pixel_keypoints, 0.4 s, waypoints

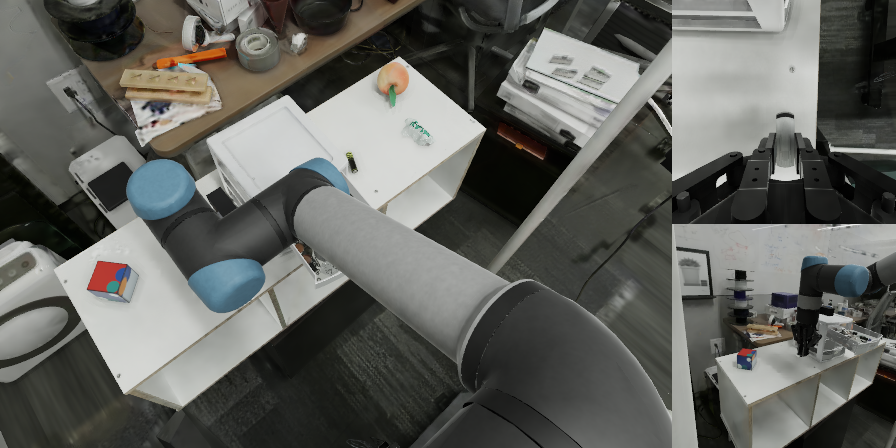R -208 89 801, 0 46 89, 62 70 -36, 16. Camera 844, 0 -46 -89

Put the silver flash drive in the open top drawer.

R393491432403540435414546447
